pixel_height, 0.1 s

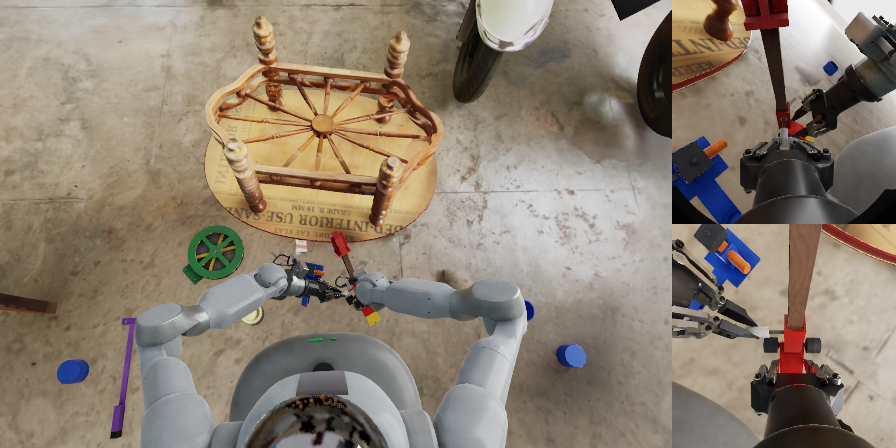R 132 1412 172, 0 100 0, 86 0 51, 44. L 50 1368 195, 74 67 -4, 43 -52 -74, 15. Camera 1426, 2 95 31, 100 -2 0

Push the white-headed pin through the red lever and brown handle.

R365301016501501500489 L344293058500500500485
